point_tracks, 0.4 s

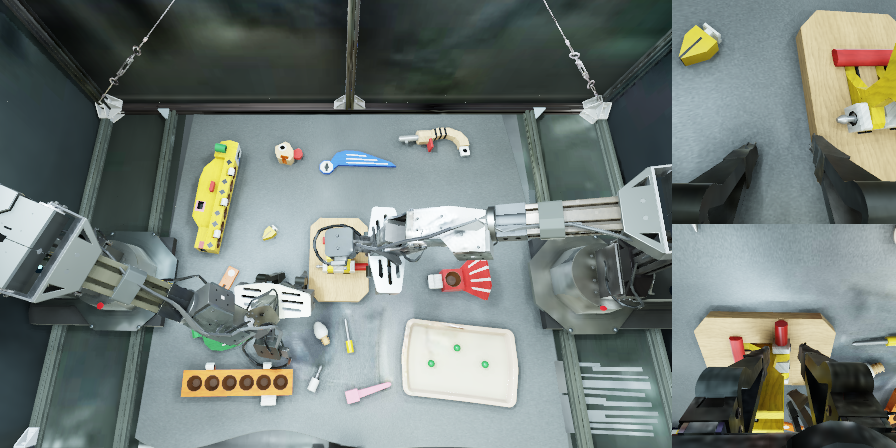R 67 75 761, -25 30 92, 0 95 -31, 24. L -89 108 809, 26 -21 94, 97 6 -26, 39. Camera 828, 0 -32 -95
0: (394.4, 247.2, 0.651)
1: (370.1, 251.5, 0.768)
2: (370.7, 273.9, 0.754)
10: (268.2, 298.9, 0.696)
11: (306.3, 277.6, 0.801)
12: (279.7, 275.0, 0.816)

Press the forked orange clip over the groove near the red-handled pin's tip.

0: (411.6, 239.2, 0.586)
1: (380.9, 245.2, 0.703)
2: (382.1, 269.9, 0.689)
10: (258.8, 296.8, 0.672)
11: (299.1, 277.1, 0.779)
12: (270.5, 273.5, 0.794)
